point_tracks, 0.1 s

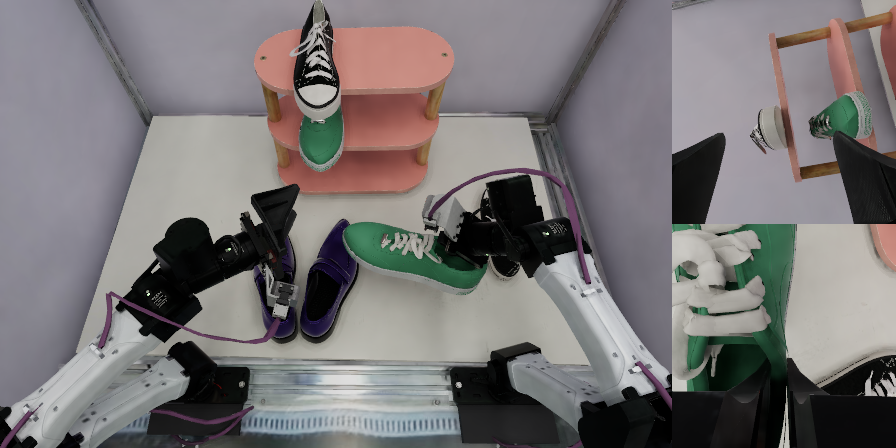R 221 46 846, -52 4 85, 37 -89 27, 10. L -72 -28 719, 86 -40 32, -14 41 90, 88. Camera 947, -2 -51 -86
0: (502.6, 248.1, 0.743)
1: (447.9, 254.9, 0.841)
2: (452.6, 240.8, 0.850)
10: (223.7, 236.7, 0.680)
11: (290.7, 220.6, 0.767)
12: (294.2, 191.3, 0.670)

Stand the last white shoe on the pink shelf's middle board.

0: (500.2, 225.6, 0.728)
1: (438.5, 236.4, 0.813)
2: (439.2, 226.0, 0.818)
10: (226.2, 254.9, 0.706)
11: (293.2, 256.0, 0.792)
12: (303.3, 230.7, 0.697)
